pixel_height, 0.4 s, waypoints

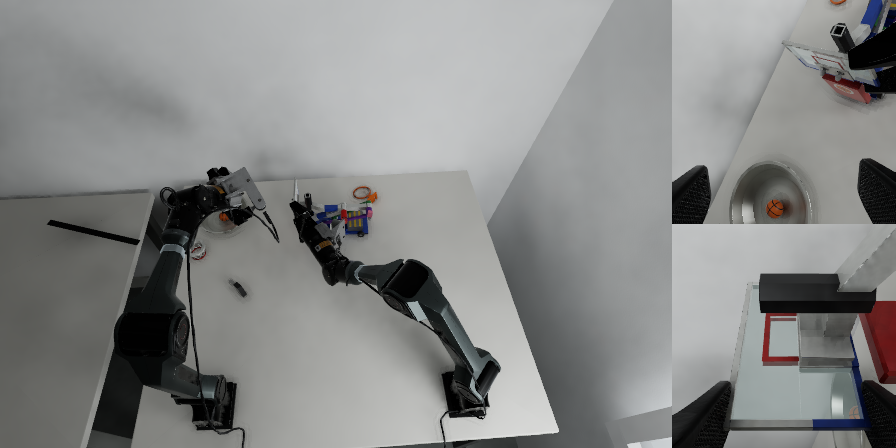R -117 887 645, -54 3 84, 4 100 -1, 73. L -241 745 604, 24 69 68, 50 51 -70, 85. Camera 1029, 0 82 57, 100 1 0

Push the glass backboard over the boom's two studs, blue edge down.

R297214142500501500519 L241194284500501500501
